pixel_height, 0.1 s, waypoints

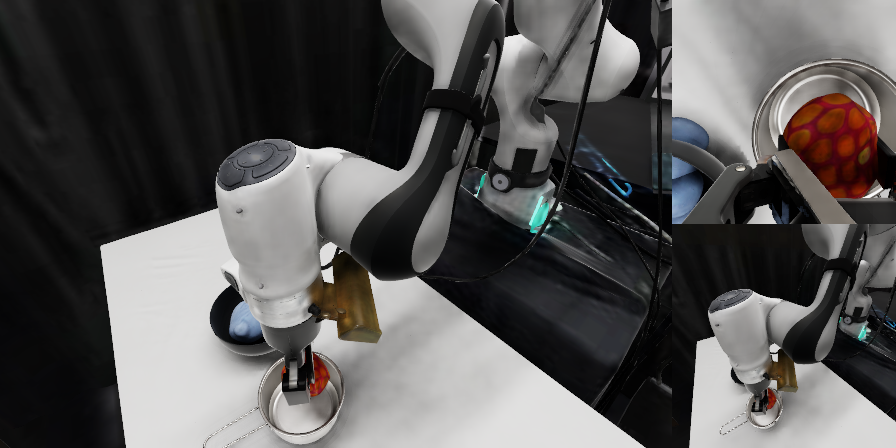R -61 453 270, 2 100 2, 8 2 -100, 54. Camera 533, -2 56 83, 100 3 0

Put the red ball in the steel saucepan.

R300386063497500501459
